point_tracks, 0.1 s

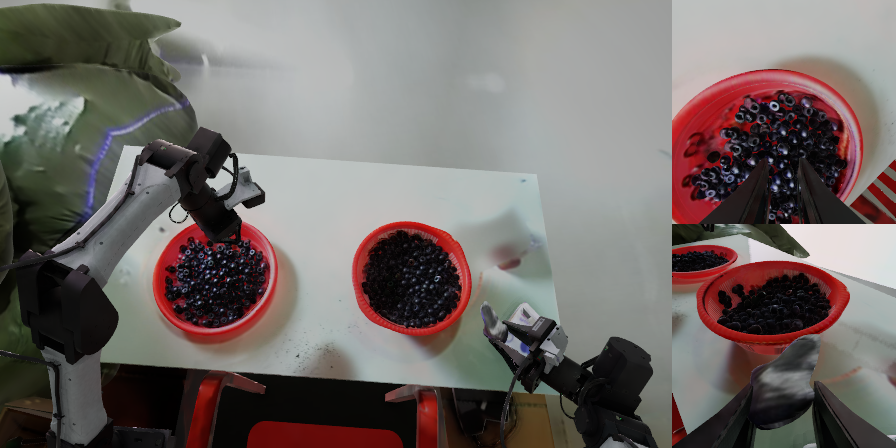R 300 200 784, -66 -43 61, 70 -65 29, 39. L -207 22 868, 24 49 84, 63 59 -52, 22. Camera 909, 1 -43 -90
0: (568.5, 378.3, 0.710)
1: (493.0, 347.0, 0.775)
2: (512.1, 323.3, 0.792)
10: (202.7, 203.3, 0.767)
11: (237.7, 241.4, 0.857)
12: (227.2, 228.9, 0.879)

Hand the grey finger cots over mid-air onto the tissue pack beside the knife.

0: (590.0, 391.6, 0.701)
1: (516.3, 350.9, 0.770)
2: (534.1, 332.1, 0.780)
10: (198.6, 201.2, 0.777)
11: (230.2, 238.5, 0.871)
12: (217.4, 228.0, 0.889)
